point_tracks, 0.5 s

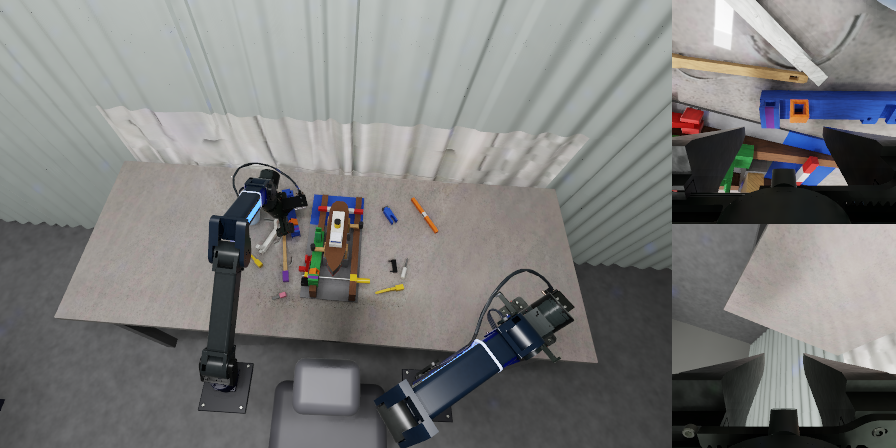R 451 231 850, 52 12 85, -51 -75 42, 37. L -161 -10 1252, 33 38 87, -25 -85 47, 81. Camera 1173, 0 -47 -88
0: (523.5, 328.4, 0.749)
1: (536.7, 332.6, 0.838)
2: (518.9, 311.6, 0.862)
10: (272.8, 206.6, 1.148)
11: (286.7, 209.1, 1.275)
12: (292.2, 233.7, 1.228)

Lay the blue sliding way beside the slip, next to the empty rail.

0: (523.5, 328.4, 0.749)
1: (536.9, 332.8, 0.838)
2: (518.8, 311.4, 0.862)
10: (275.8, 209.8, 1.170)
11: (289.2, 211.8, 1.298)
12: (294.8, 236.3, 1.251)
